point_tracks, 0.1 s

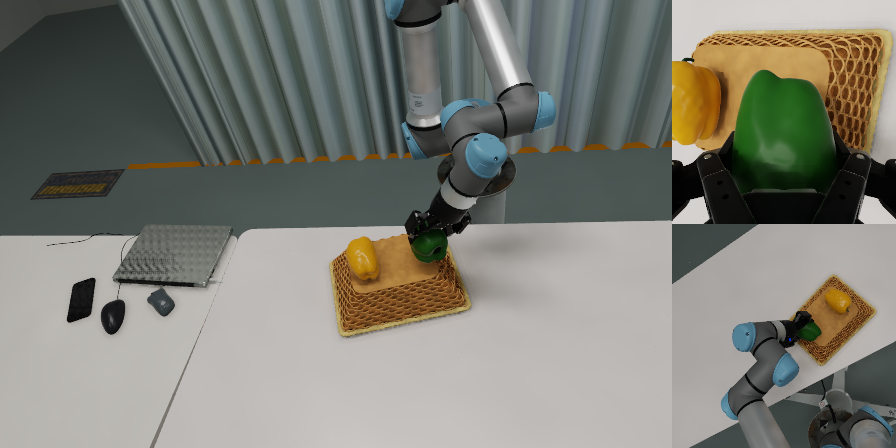R 211 38 1161, -25 58 77, 95 -1 32, 75. Camera 1039, -20 -69 -70
0: (446.9, 209.3, 1.068)
1: (407.0, 240.3, 1.146)
2: (442.9, 239.5, 1.176)

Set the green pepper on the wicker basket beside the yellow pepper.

0: (436.9, 209.1, 1.080)
1: (404.8, 238.9, 1.164)
2: (425.4, 239.1, 1.182)
